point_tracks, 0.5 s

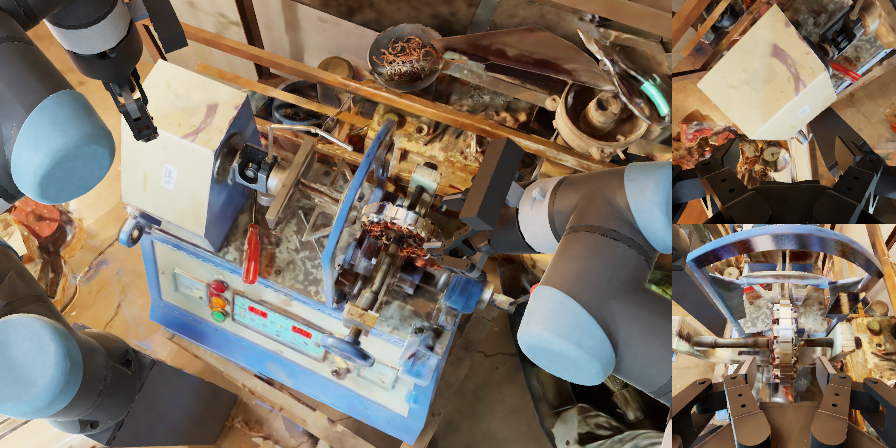R 134 1 762, -48 6 87, 41 -87 29, 55. L -243 -145 758, -3 34 94, 43 86 -29, 85. Camera 971, -1 -33 -94
0: (518.4, 218.6, 0.657)
1: (434.6, 252.2, 0.751)
2: (456.8, 199.0, 0.772)
10: (104.3, 44.4, 0.645)
11: (150.9, 139.8, 0.742)
12: (122.1, 70.7, 0.773)

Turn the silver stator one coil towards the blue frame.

0: (517.4, 219.7, 0.659)
1: (434.0, 252.9, 0.753)
2: (455.6, 200.8, 0.774)
10: (104.3, 44.5, 0.645)
11: (150.9, 139.8, 0.743)
12: (122.1, 70.7, 0.773)
